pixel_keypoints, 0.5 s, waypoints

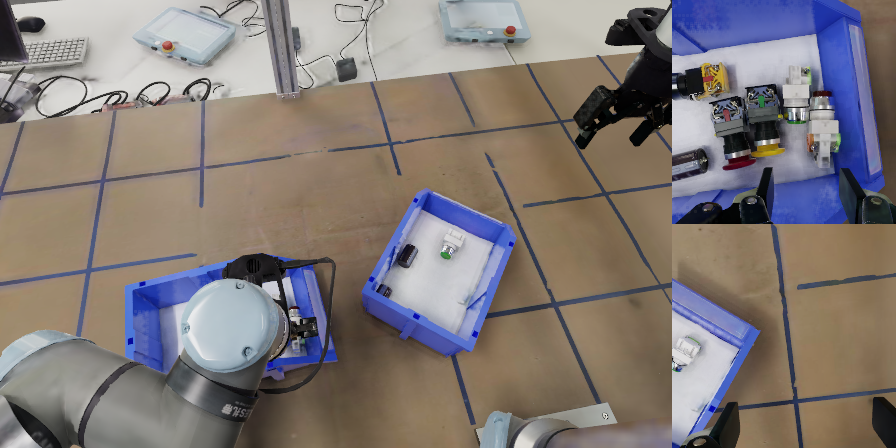R 436 -128 616, 0 57 82, 100 -6 4, 88. L -97 178 611, -3 31 95, 99 -12 7, 48. Camera 772, 0 -49 -87

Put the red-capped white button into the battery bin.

R819284500 L451662664474660636440667638
